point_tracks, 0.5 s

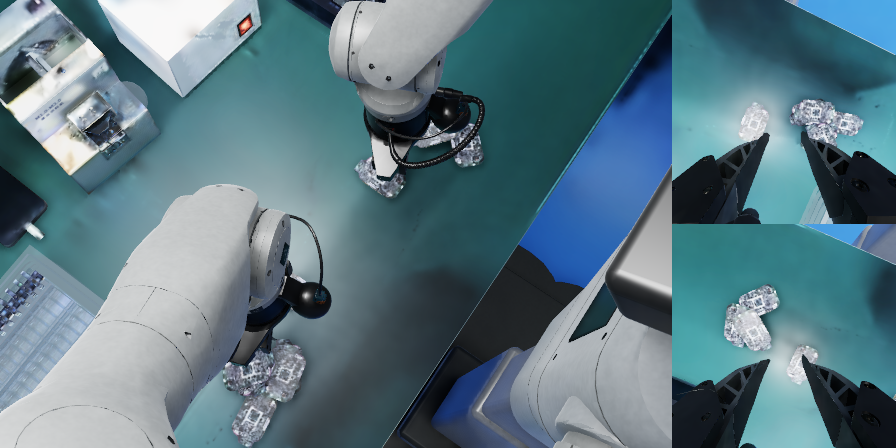R 83 -95 964, 12 27 95, -23 94 -24, 48. L -73 110 900, 8 36 93, -24 91 -33, 47. Camera 947, 0 -28 -96
0: (398.7, 108.5, 0.849)
1: (408.0, 123.9, 0.972)
2: (396.6, 173.4, 0.956)
10: (256.0, 289.4, 0.788)
11: (266.0, 345.3, 0.889)
12: (281.2, 290.9, 0.911)

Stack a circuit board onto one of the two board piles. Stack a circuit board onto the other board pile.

0: (417.2, 90.6, 0.851)
1: (421.8, 94.7, 0.973)
2: (437.1, 143.9, 0.960)
10: (199.9, 342.3, 0.765)
11: (246.3, 393.1, 0.860)
12: (234.2, 336.5, 0.887)
